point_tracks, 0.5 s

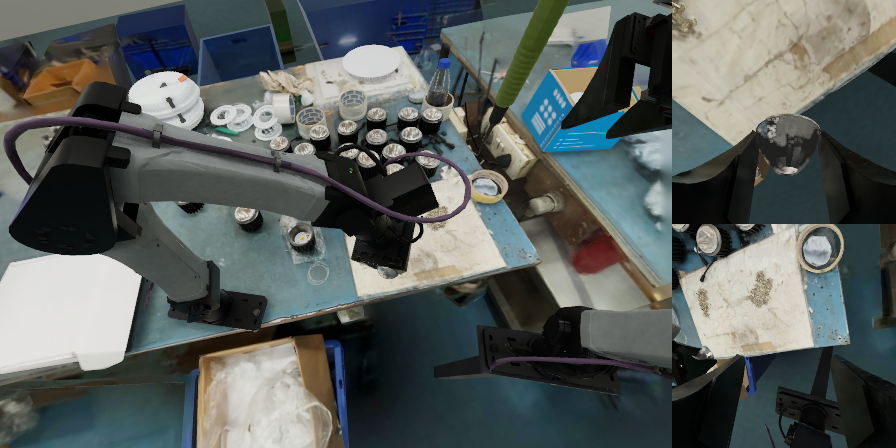R 361 -142 376, -15 -2 99, 98 14 15, 70. L 101 78 525, 42 32 85, 87 13 -47, 47. Camera 571, -8 -51 -86
0: (733.6, 77.8, 0.257)
1: (567.7, 115.8, 0.369)
2: (621.5, 128.7, 0.383)
10: (368.7, 249.8, 0.423)
11: (405.0, 267.9, 0.510)
12: (371.8, 260.8, 0.541)

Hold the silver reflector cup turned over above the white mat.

0: (580.8, 145.0, 0.325)
1: (464.9, 139.9, 0.364)
2: (477.4, 166.2, 0.434)
10: (323.3, 234.8, 0.395)
11: (395.8, 251.3, 0.433)
12: (376.2, 232.1, 0.480)
